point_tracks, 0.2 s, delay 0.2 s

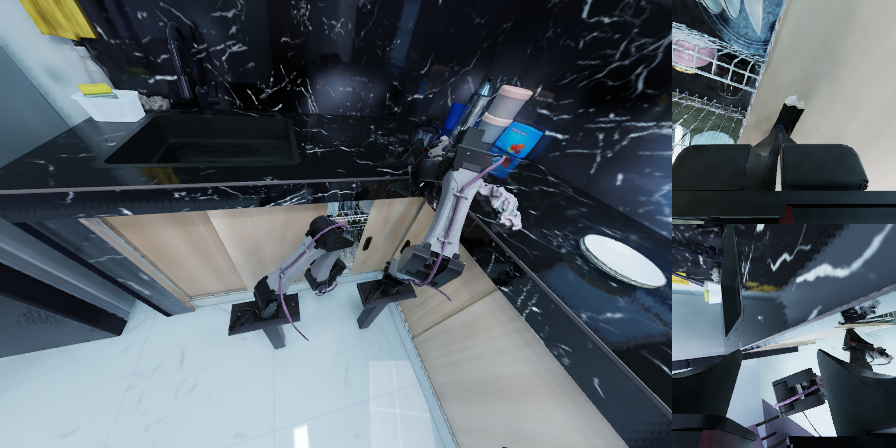R 167 -157 587, -65 -29 70, 41 64 65, 86. L -97 126 904, -23 -43 87, -89 45 -2, 0. Camera 335, 11 -68 -72
0: (427.6, 178.7, 0.503)
1: (385.5, 159.2, 0.553)
2: (393.1, 187.0, 0.622)
10: (319.9, 265.8, 0.799)
11: (314.0, 251.1, 0.904)
12: (317.7, 249.2, 0.904)

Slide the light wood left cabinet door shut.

0: (427.6, 178.7, 0.503)
1: (385.4, 159.0, 0.553)
2: (393.1, 187.1, 0.622)
10: (338.9, 258.4, 0.807)
11: (337.0, 246.3, 0.921)
12: (340.6, 244.6, 0.917)
